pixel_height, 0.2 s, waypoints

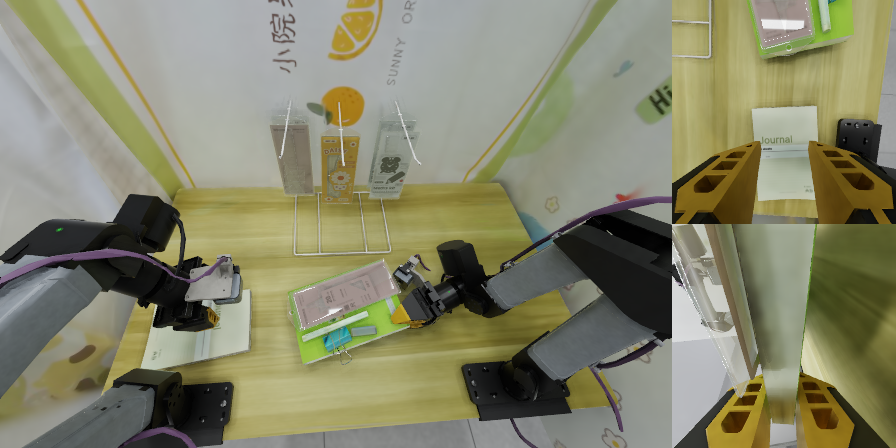R 142 559 144, -92 10 -39, 11 99 -1, 17. L -205 493 152, 36 93 4, 12 -1 -99, 43. Camera 620, 3 83 56, 100 -3 0

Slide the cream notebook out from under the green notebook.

R394319045504504497483 L215304128500500500499
